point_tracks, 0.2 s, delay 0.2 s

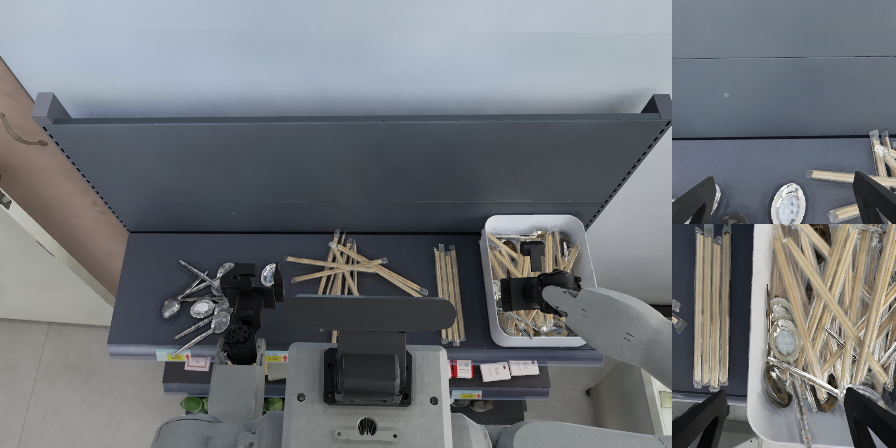R 396 147 1212, -1 11 99, 100 -4 2, 75. L -178 99 1283, 5 -69 72, 100 1 -6, 89. Camera 1330, -2 -46 -89
0: (542.4, 293.4, 1.092)
1: (499.3, 293.9, 1.211)
2: (543.5, 292.0, 1.212)
10: (248.6, 310.1, 1.197)
11: (281.1, 268.1, 1.280)
12: (233.3, 267.3, 1.287)

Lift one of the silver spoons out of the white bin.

0: (560.3, 286.5, 1.105)
1: (521.4, 295.8, 1.216)
2: (540.1, 290.2, 1.225)
